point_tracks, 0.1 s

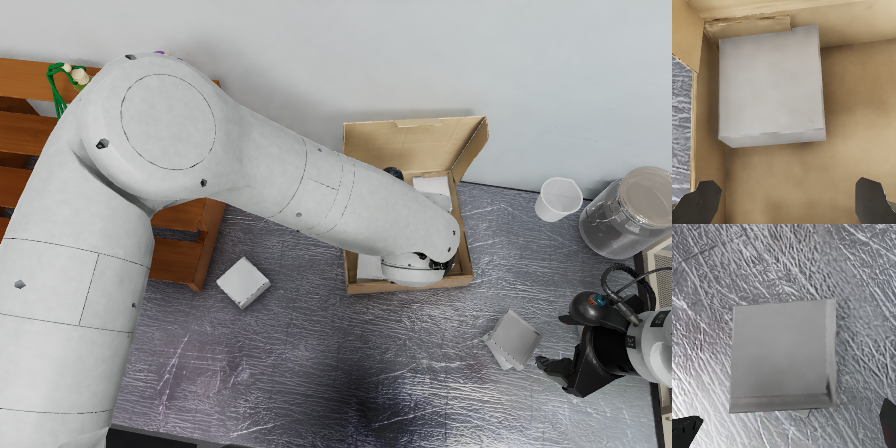R 304 162 674, -23 19 95, 67 -68 30, 75. L 57 -12 809, -13 -9 99, 99 4 13, 57. Camera 815, 0 -41 -91
0: (621.8, 343.5, 0.560)
1: (534.7, 366.0, 0.660)
2: (570.9, 314.8, 0.689)
10: (387.0, 223.2, 0.690)
11: (392.5, 217.8, 0.814)
12: (347.5, 216.0, 0.803)

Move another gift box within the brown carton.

0: (621.6, 343.6, 0.560)
1: (534.4, 366.3, 0.660)
2: (571.0, 314.6, 0.689)
10: (386.8, 242.4, 0.651)
11: (403.9, 242.6, 0.773)
12: (348.6, 240.4, 0.770)
